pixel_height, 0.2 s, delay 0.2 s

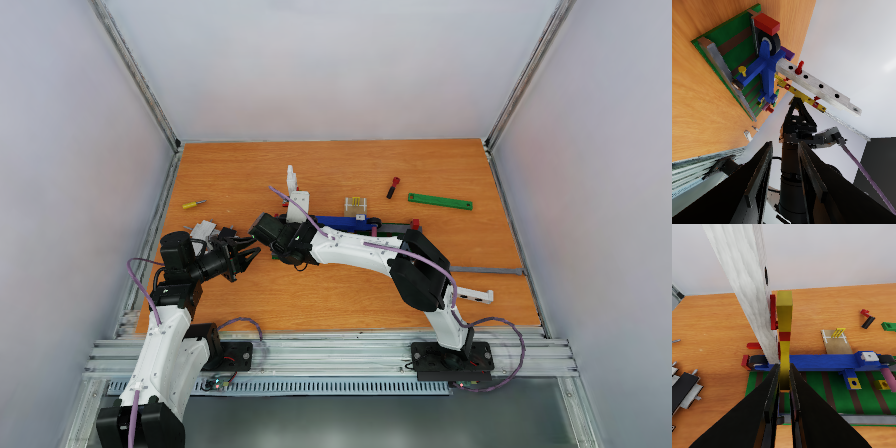R -94 782 504, 3 51 86, 100 1 -5, 7. L -203 761 401, 73 30 61, -10 -84 54, 27. Camera 944, 0 85 52, 100 0 0

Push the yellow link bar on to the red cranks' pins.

R300217158499499498493 L254245183500500500501
